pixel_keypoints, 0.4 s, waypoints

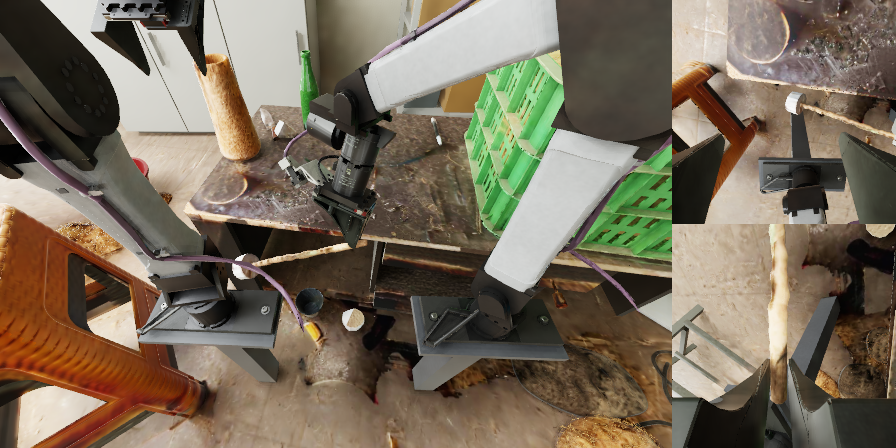R 28 28 494, -26 81 52, 40 -41 82, 13. L -251 -249 411, 2 22 98, 100 2 -2, 87. Camera 917, -2 -65 -76

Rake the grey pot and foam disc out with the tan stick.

R540374614507458572506453551 L272136500
